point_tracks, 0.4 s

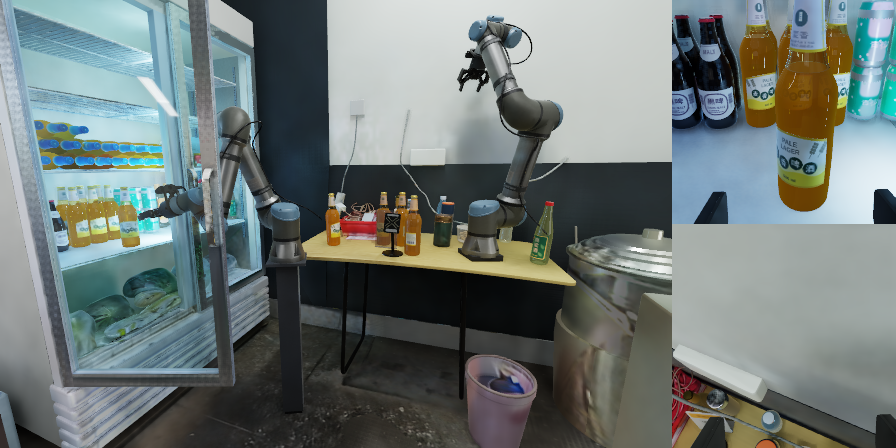R 673 -671 1558, -6 71 70, 100 1 8, 87. L -798 -31 1310, -89 24 38, 34 -19 92, 88. Camera 362, -1 -98 -20
0: (477.9, 66.2, 1.474)
1: (458.6, 91.1, 1.554)
2: (479.0, 92.0, 1.563)
10: (168.0, 209.6, 1.264)
11: (159.7, 214.8, 1.360)
12: (136.8, 219.0, 1.260)

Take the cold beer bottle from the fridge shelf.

10: (165.0, 213.3, 1.272)
11: (157.0, 215.7, 1.369)
12: (133.6, 219.8, 1.271)
